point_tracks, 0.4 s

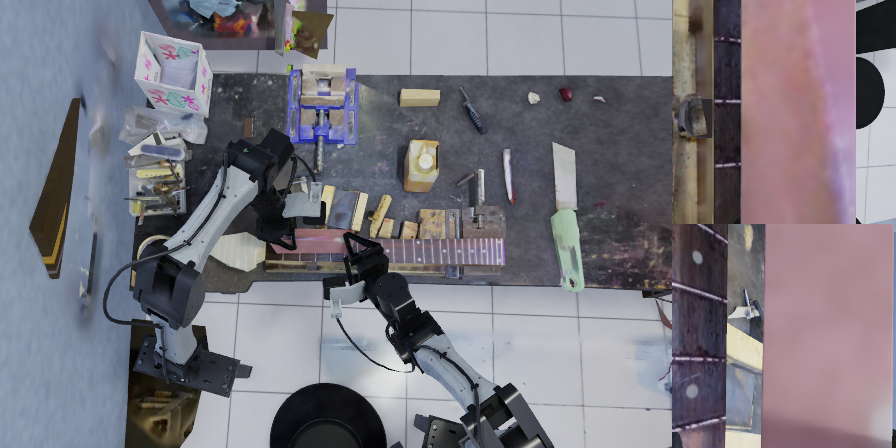R 26 53 1209, -53 -64 56, -2 -65 -76, 72. L -88 29 1198, 35 59 73, 1 77 -63, 29. Camera 1333, 0 -25 -97
0: (383.8, 293.0, 1.141)
1: (349.4, 264.8, 1.244)
2: (349.3, 235.8, 1.174)
10: (264.9, 200.8, 1.111)
11: (291.0, 248.5, 1.182)
12: (291.9, 228.8, 1.214)

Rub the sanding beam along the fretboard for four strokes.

0: (379.9, 289.8, 1.131)
1: (345.0, 260.0, 1.231)
2: (345.8, 231.3, 1.160)
10: (264.9, 200.8, 1.111)
11: (291.3, 242.6, 1.192)
12: (291.6, 234.6, 1.204)
